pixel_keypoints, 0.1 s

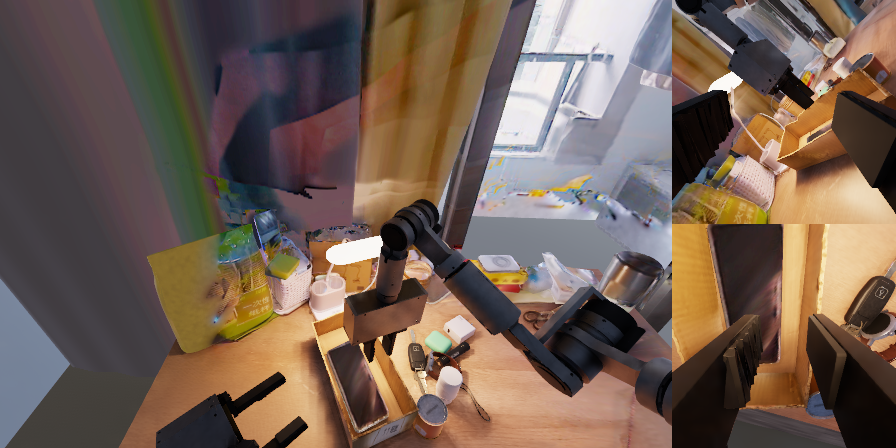R 85 255 651, -2 81 59, 93 -20 30, 32. L -78 281 498, 78 -39 48, 40 91 8, 72. Base. Camera 688, 0 -82 -57

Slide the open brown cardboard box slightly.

R550628503532691503555679503 L376852500 B500500500
